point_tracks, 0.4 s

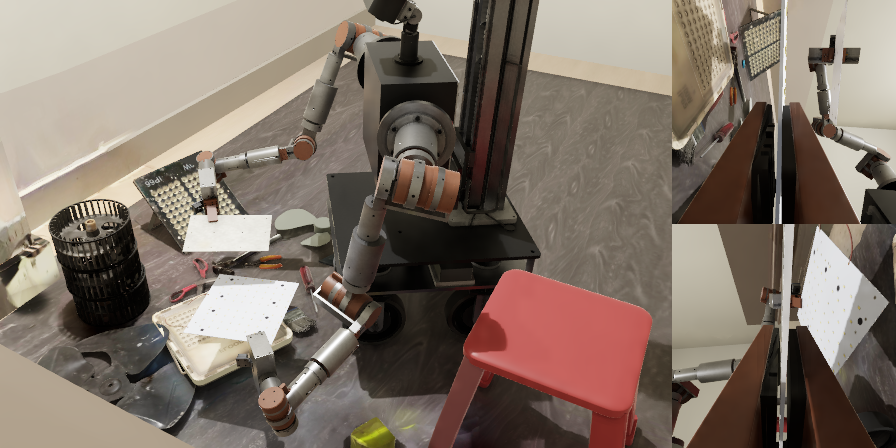R -348 -12 1846, 21 68 -70, -1 72 70, 3. L -204 286 1607, -34 -48 81, -6 -85 -52, 3. Base. Camera 1386, 0 -83 -56
0: (209.6, 192.3, 1.930)
1: (212.5, 216.9, 1.838)
2: (213.5, 222.7, 1.854)
10: (265.3, 372.3, 1.510)
11: (252.3, 336.6, 1.601)
12: (253.5, 343.7, 1.613)
base: (0.000, 0.000, 0.000)

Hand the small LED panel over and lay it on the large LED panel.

0: (203.4, 195.6, 1.893)
1: (203.8, 222.7, 1.804)
2: (205.2, 227.6, 1.819)
10: (287.4, 394.6, 1.442)
11: (262.1, 368.7, 1.535)
12: (264.1, 375.7, 1.543)
base: (0.000, 0.000, 0.001)
